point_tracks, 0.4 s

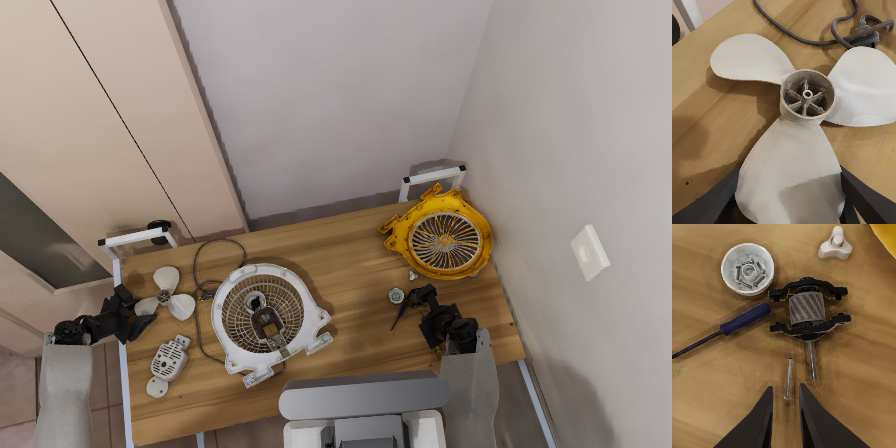R 227 237 1432, -26 -3 97, 85 -48 21, 18. L -482 218 1457, 56 -19 80, 72 58 -37, 60. Camera 1429, -1 -42 -91
0: (449.3, 329.1, 1.316)
1: (421.4, 323.2, 1.428)
2: (433.9, 315.4, 1.436)
10: (102.8, 325.8, 1.360)
11: (154.7, 320.5, 1.442)
12: (135.6, 300.1, 1.472)

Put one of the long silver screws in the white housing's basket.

0: (447.9, 329.1, 1.324)
1: (420.1, 323.2, 1.436)
2: (432.4, 315.5, 1.444)
10: (102.8, 325.7, 1.360)
11: (149.7, 315.2, 1.449)
12: (140.4, 305.2, 1.464)
